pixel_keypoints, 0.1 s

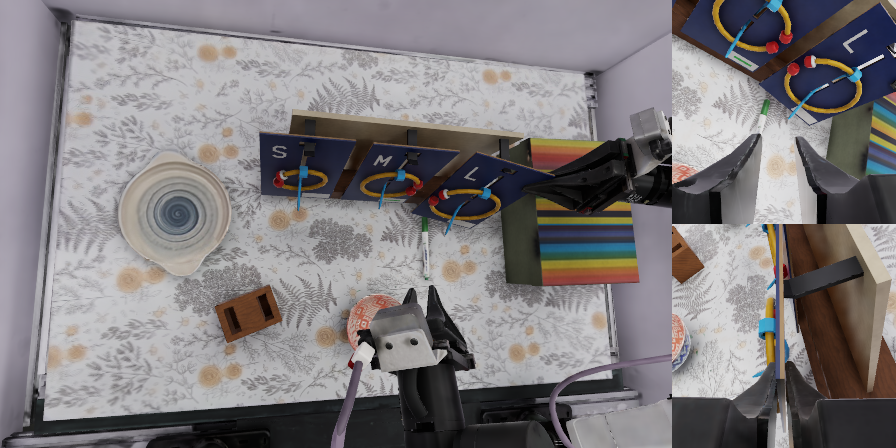R 298 -61 550, -99 -15 6, 16 -90 40, 4. L 104 87 442, -4 -85 53, 87 -29 -41, 21. Camera 702, 19 -12 -97

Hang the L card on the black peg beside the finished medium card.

R777455504696446505695428501 L603770500603600498567612502
